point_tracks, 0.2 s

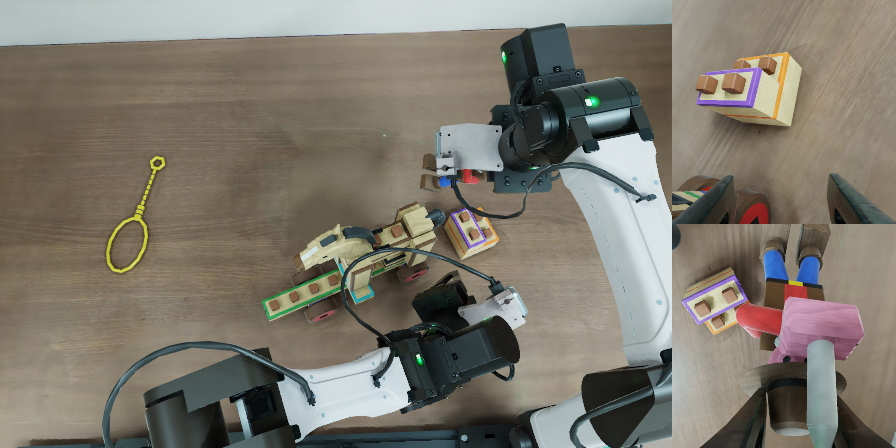R 216 -83 734, 1 5 100, -2 -100 5, 23. L 182 96 826, 35 -46 82, 52 82 23, 42. Camera 896, 0 -35 -94
0: (532.5, 142.7, 0.615)
1: (501.4, 176.6, 0.733)
2: (500.4, 144.1, 0.735)
10: (444.5, 340.5, 0.728)
11: (470.0, 306.1, 0.833)
12: (450.0, 272.4, 0.819)

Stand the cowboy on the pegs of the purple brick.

0: (534.8, 154.6, 0.585)
1: (515.1, 176.4, 0.704)
2: (511.6, 160.9, 0.705)
10: (444.4, 340.5, 0.728)
11: (470.0, 306.0, 0.833)
12: (450.0, 272.3, 0.818)
